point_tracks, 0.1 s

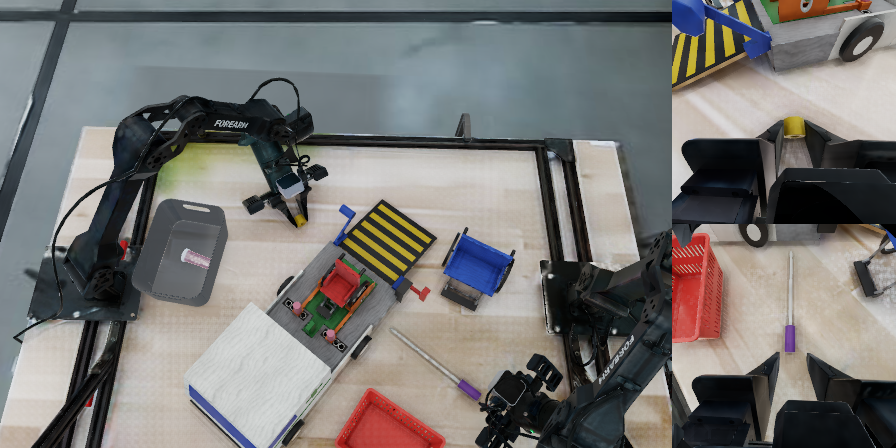R 269 303 921, -38 8 92, 64 -70 32, 32. L -77 -10 1110, 36 85 38, -85 47 -23, 21. Camera 1013, -1 -42 -91
0: (542.1, 416.3, 0.810)
1: (482.9, 410.5, 0.913)
2: (499.3, 386.4, 0.929)
10: (275.9, 168.1, 1.064)
11: (290.7, 223.8, 1.105)
12: (307.7, 214.6, 1.115)

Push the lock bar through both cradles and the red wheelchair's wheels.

0: (534.6, 413.9, 0.822)
1: (477.0, 408.7, 0.925)
2: (493.3, 384.8, 0.941)
10: (275.3, 165.3, 1.055)
11: (294.8, 219.1, 1.098)
12: (303.2, 214.6, 1.103)
